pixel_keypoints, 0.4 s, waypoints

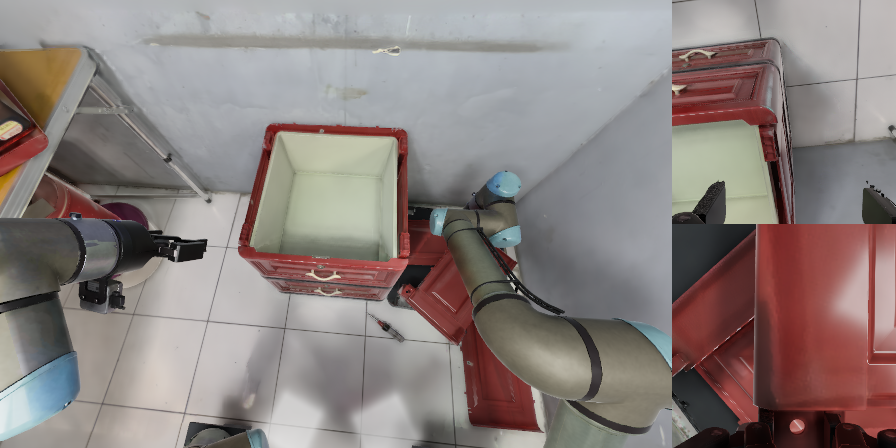R 451 12 1046, 0 39 92, -67 68 -29, 31. L -288 31 537, 13 -1 99, -97 -19 12, 88. Camera 1135, -4 -41 -91

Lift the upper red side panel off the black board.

R627557434615568436610572446 L294532500
